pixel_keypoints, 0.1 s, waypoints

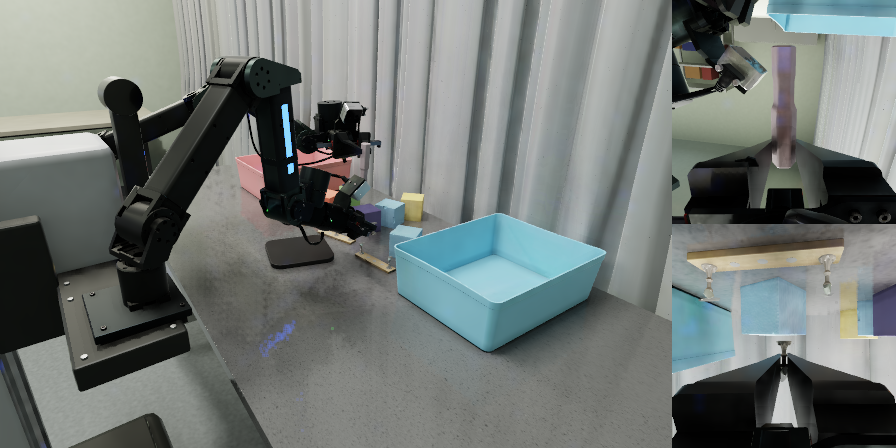R 79 8 978, 81 19 56, -49 -33 81, 5. L 62 -161 966, 43 34 -84, 90 -12 41, 22. Camera 470, -1 -92 -39

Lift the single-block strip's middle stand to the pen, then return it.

R495515501539536504535531498 L504377500532391495523393504
